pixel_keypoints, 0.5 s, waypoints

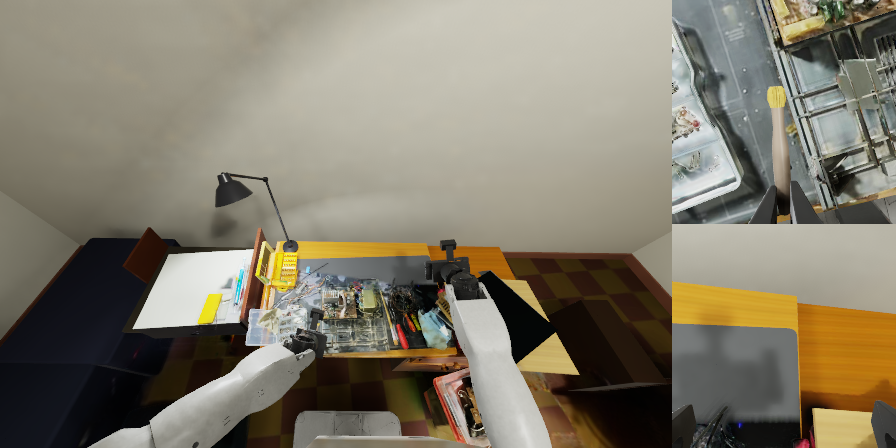R 375 136 843, 13 -19 97, 98 -11 -15, 89. L -75 404 835, 10 31 95, 96 21 -16, 7. Base. Camera 966, 0 -63 -77

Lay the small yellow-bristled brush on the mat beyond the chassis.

L479630499487629501483626499 B500500500
